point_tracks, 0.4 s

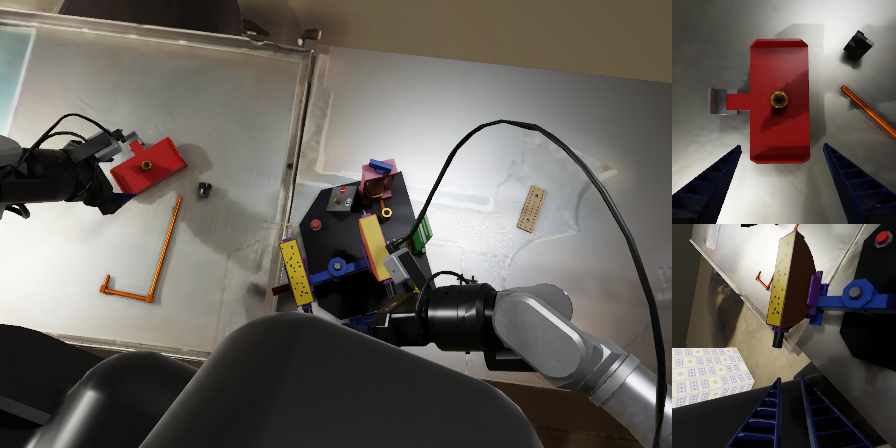R 23 155 792, -80 9 60, 57 -21 79, 22. L -425 -92 994, 32 -10 94, 56 82 -10, 85. Camera 973, 0 -25 -97
0: (418.7, 325.0, 0.720)
1: (342.9, 327.6, 0.775)
2: (357.5, 317.8, 0.808)
10: (71.3, 178.4, 0.881)
11: (134.7, 199.0, 0.988)
12: (107.5, 155.8, 0.999)

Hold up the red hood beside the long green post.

0: (418.7, 325.0, 0.720)
1: (343.0, 327.6, 0.775)
2: (357.4, 317.8, 0.808)
10: (72.0, 177.7, 0.886)
11: (135.1, 198.5, 0.993)
12: (107.8, 155.0, 1.004)
